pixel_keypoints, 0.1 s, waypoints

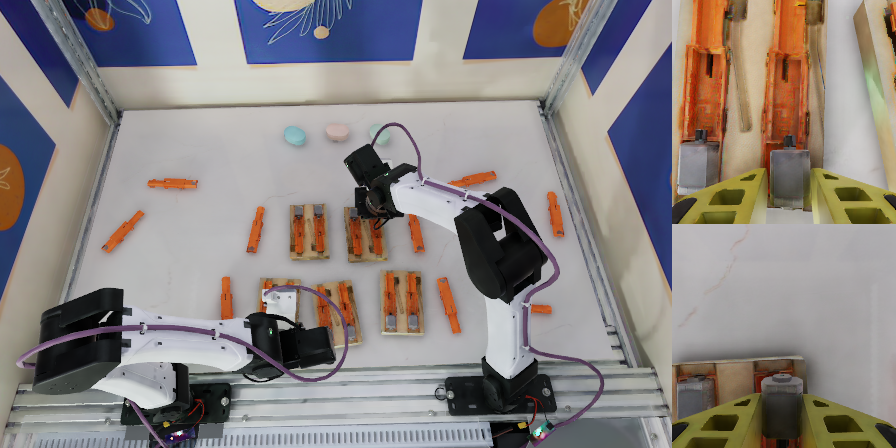R 91 -38 1080, 1 8 100, 100 -2 0, 19. L -99 216 945, 2 -1 100, 100 -3 -2, 19. Camera 954, -2 -51 -86

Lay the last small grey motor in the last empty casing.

R544464500533474500545475500 L440687494455657495442658495
